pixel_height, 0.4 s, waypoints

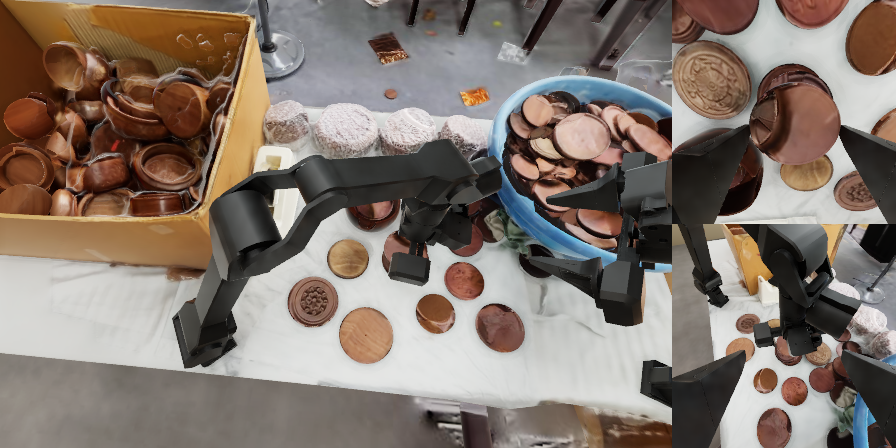R 260 364 173, -69 63 36, 46 0 89, 86. L 139 590 247, 0 100 0, -24 0 -97, 78. Camera 657, 1 90 44, 100 -1 0

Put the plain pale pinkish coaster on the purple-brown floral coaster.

R550230294500500500500 L405255036500500500508
